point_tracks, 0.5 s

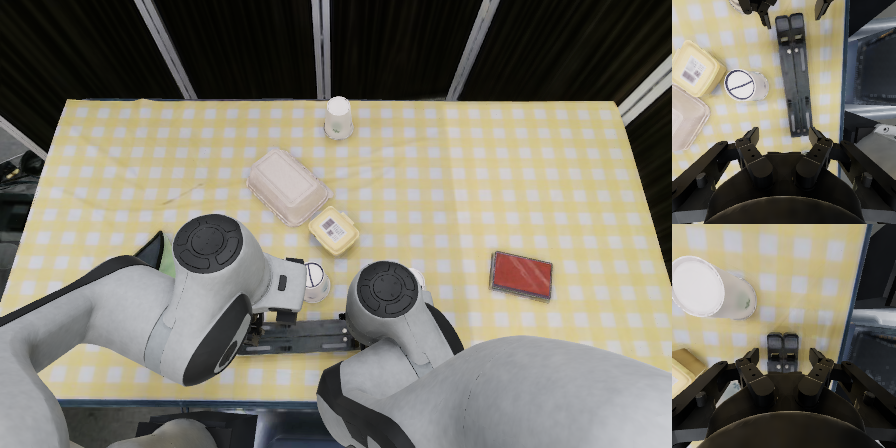R 58 200 770, 0 39 92, 4 92 -39, 78. L -128 143 725, 0 38 92, -11 92 -38, 78. Camera 841, -1 -38 -92
0: (372.5, 321.0, 0.660)
1: (365.5, 306.0, 0.789)
2: (369.3, 360.4, 0.751)
10: (248.7, 290.1, 0.614)
11: (257.1, 335.1, 0.706)
12: (267.1, 278.8, 0.743)

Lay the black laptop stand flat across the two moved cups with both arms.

0: (370.6, 322.8, 0.688)
1: (364.2, 307.8, 0.818)
2: (367.8, 360.4, 0.780)
10: (248.7, 290.0, 0.614)
11: (257.2, 335.1, 0.706)
12: (267.2, 278.8, 0.744)
